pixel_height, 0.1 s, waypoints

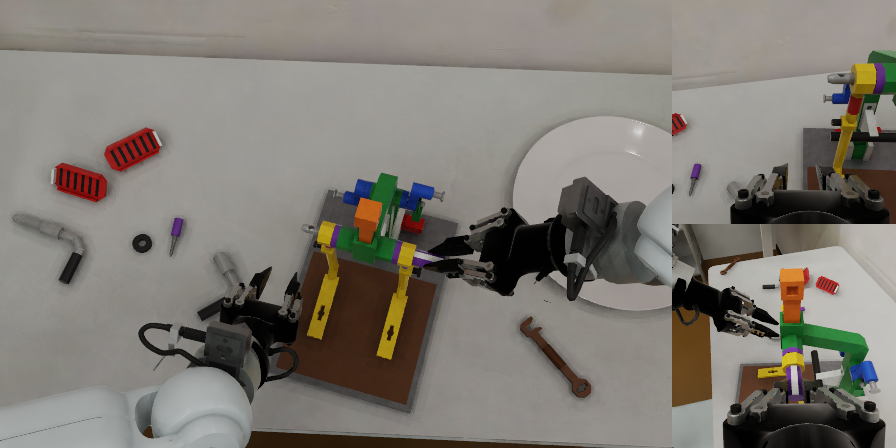R 110 854 348, -68 71 20, 29 1 96, 18. L -69 956 367, 20 59 78, 97 -2 -23, 34. Camera 1092, 0 91 42, 100 0 0

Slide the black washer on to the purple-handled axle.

R433260238500500500482 L252278113502497501502
